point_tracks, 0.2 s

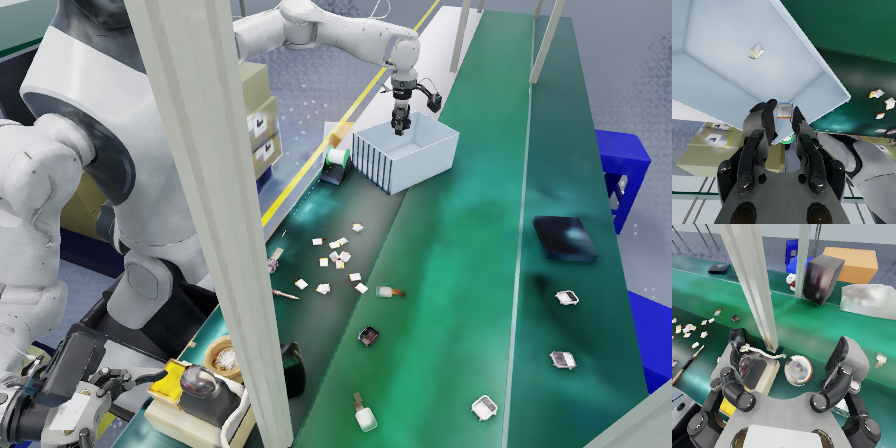R -228 252 486, 96 19 20, 1 69 -72, 121. L 206 -305 1253, 4 74 67, -22 66 -72, 20. Camera 803, 0 -74 -67
0: (49.1, 415.1, 0.462)
1: (171.3, 370.0, 0.537)
2: (134.3, 490.3, 0.435)
10: (402.3, 94.3, 1.173)
11: (398.9, 133.0, 1.239)
12: (400.2, 127.2, 1.267)

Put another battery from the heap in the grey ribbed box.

10: (404.1, 94.8, 1.200)
11: (402.0, 131.0, 1.274)
12: (401.6, 128.0, 1.288)
